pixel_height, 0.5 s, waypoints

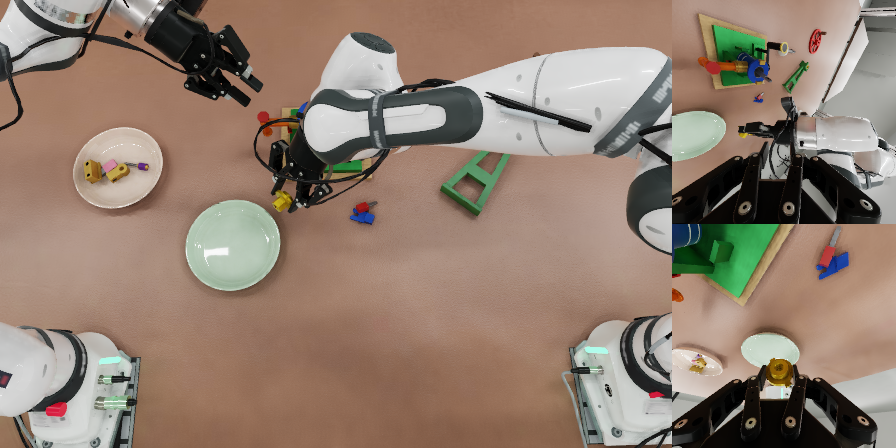R -113 887 358, -44 82 -36, 68 4 -73, 46. L -157 715 480, 74 53 -41, 64 -74 20, 37. Camera 1039, -2 94 33, 100 2 0

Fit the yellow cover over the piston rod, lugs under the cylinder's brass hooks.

R329169225441562512460 L310135287479466492499
